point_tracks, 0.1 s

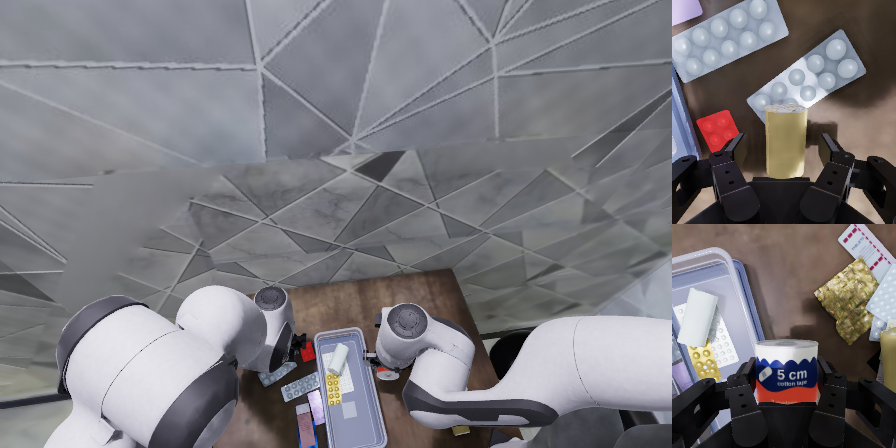R 133 364 894, 1 58 81, 100 5 -5, 51. L -152 370 1030, -2 63 78, -100 0 -2, 67. Camera 1067, 1 -63 -77
0: (393.7, 352.9, 0.796)
1: (374.1, 365.0, 0.895)
2: (401.8, 367.1, 0.892)
10: (280.3, 333.7, 0.937)
11: (269.8, 349.4, 1.029)
12: (299.3, 349.2, 1.031)

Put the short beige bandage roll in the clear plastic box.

0: (384.5, 369.5, 0.770)
1: (373.1, 378.9, 0.870)
2: (385.4, 381.7, 0.867)
10: (280.0, 333.4, 0.941)
11: (269.7, 349.0, 1.033)
12: (298.9, 349.1, 1.035)
